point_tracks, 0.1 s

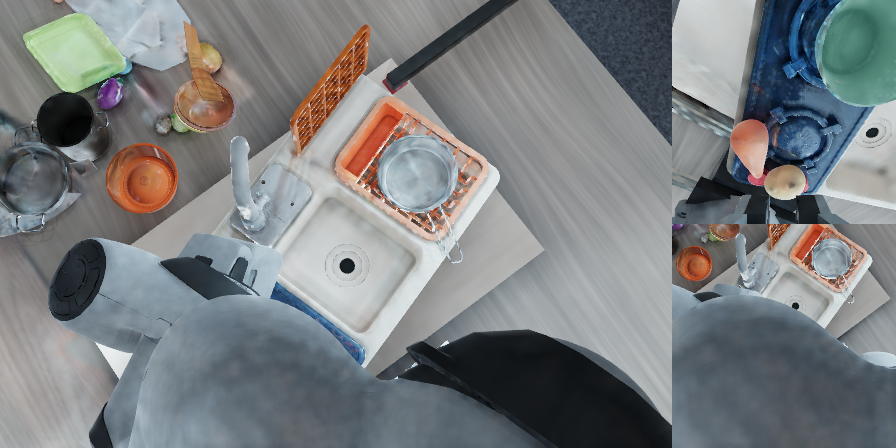R -84 134 918, 44 32 84, 33 -93 18, 14. Camera 1122, 0 -18 -98
0: (193.4, 324.1, 0.818)
1: (252.6, 364.0, 0.915)
2: (263.7, 333.7, 0.922)

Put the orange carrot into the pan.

0: (180.7, 357.2, 0.821)
1: (243.4, 383.2, 0.923)
2: (249.2, 350.5, 0.929)
